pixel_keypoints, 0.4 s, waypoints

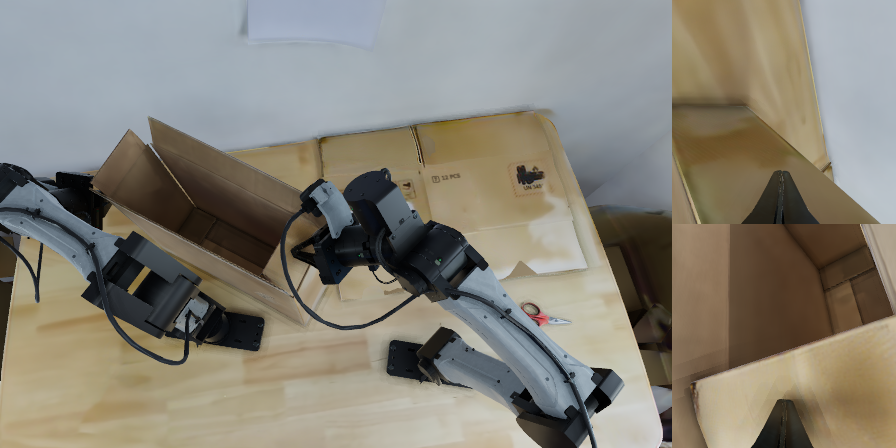R -56 43 694, -81 11 58, 48 -45 75, 0. L -418 -50 835, 19 -20 96, 11 -97 -23, 0. Camera 970, 0 -36 -93

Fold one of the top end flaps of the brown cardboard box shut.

R524533524457544522464536522 L226476500275452500275467500
